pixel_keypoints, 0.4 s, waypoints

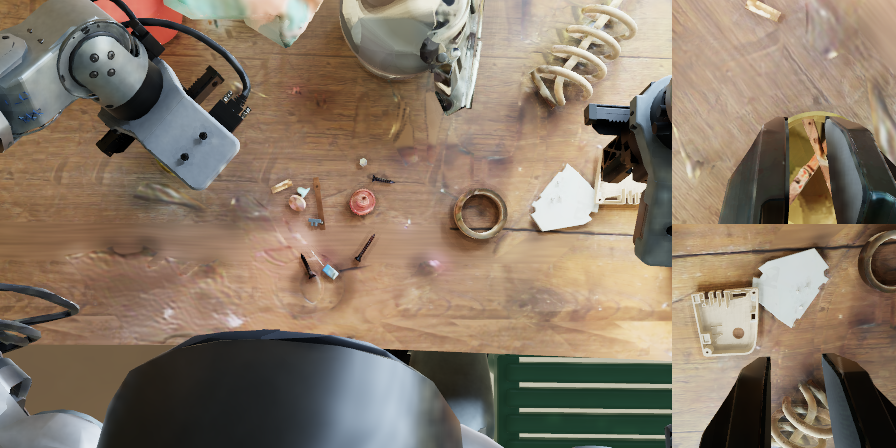R 220 -41 564, -1 24 97, -100 -9 2, 19. L -116 -64 648, 33 34 88, -67 74 -3, 15. Camera 705, -1 -4 -100

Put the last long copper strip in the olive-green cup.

R857331500808424500764417500 L362315436380414463422384462
